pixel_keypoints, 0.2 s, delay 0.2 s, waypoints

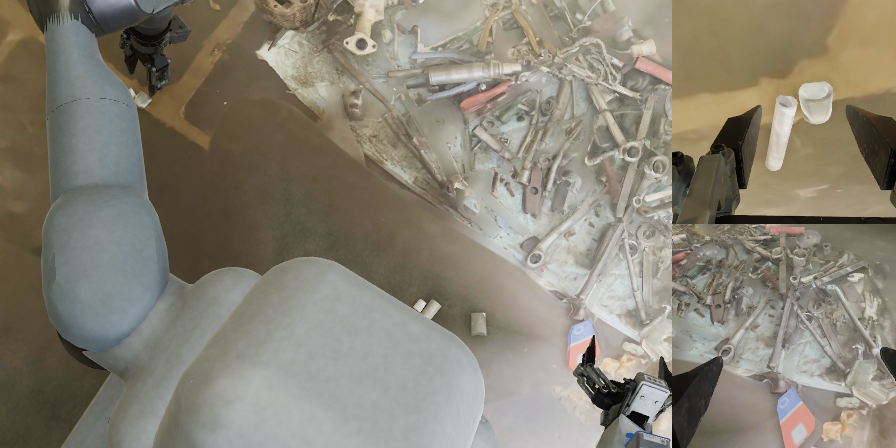R 428 180 1230, 25 -67 70, 95 30 -6, 101. L -344 -252 1486, -27 39 88, 66 74 -13, 55. Camera 1467, 0 -17 -99

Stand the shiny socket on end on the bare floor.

L316242516324315515302285513
